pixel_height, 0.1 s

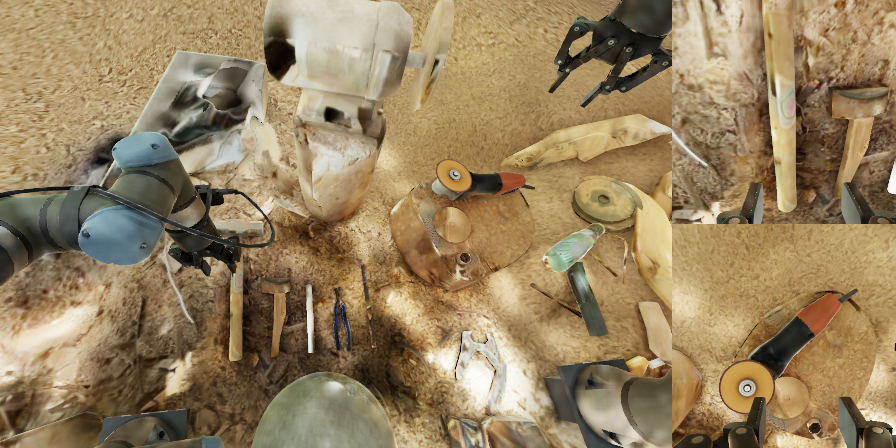R 424 319 405, 0 100 0, 82 0 -57, 52. L -235 622 165, 11 95 -30, 99 -9 9, 55. Camera 796, 4 91 42, 100 -5 0

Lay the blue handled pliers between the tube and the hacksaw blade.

R571093477500500500499 L187262190500500500501
